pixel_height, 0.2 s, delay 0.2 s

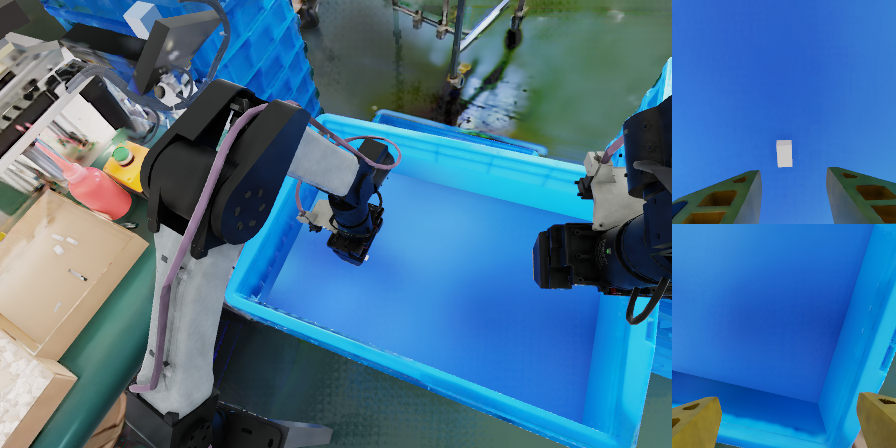R 213 467 166, 3 97 25, 99 0 -11, 69. L -65 698 316, 1 100 -1, 45 0 89, 33. Camera 744, -14 87 46, 99 16 0

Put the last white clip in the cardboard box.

R588269277500500500501 L360249045500500501501
